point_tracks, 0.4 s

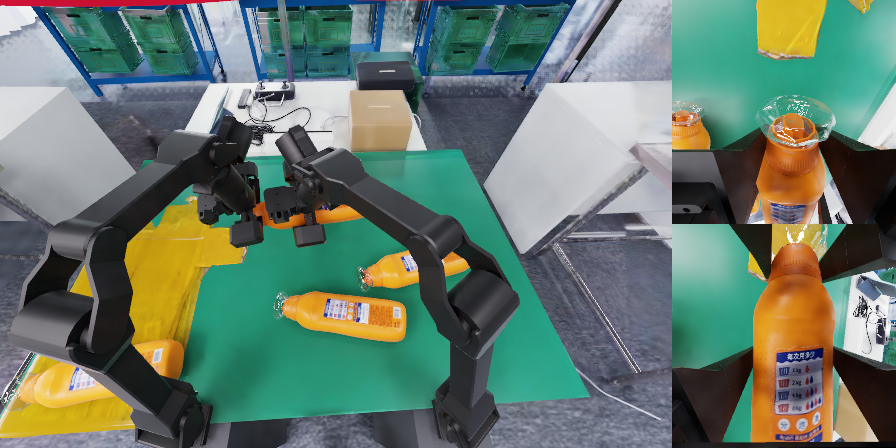R -92 -34 616, -38 18 91, -18 -98 12, 79. L -182 -19 616, 11 37 92, -19 -90 38, 47. Camera 641, 0 -59 -80
0: (311.6, 195.0, 0.507)
1: (299.9, 230.2, 0.610)
2: (293.1, 189.1, 0.622)
10: (234.2, 191.0, 0.506)
11: (257.0, 203.4, 0.629)
12: (259.1, 229.1, 0.604)

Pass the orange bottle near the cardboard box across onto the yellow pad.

0: (311.6, 195.2, 0.506)
1: (300.1, 231.6, 0.609)
2: (292.8, 187.5, 0.622)
10: (234.3, 191.1, 0.506)
11: (257.8, 211.8, 0.621)
12: (258.4, 220.2, 0.612)
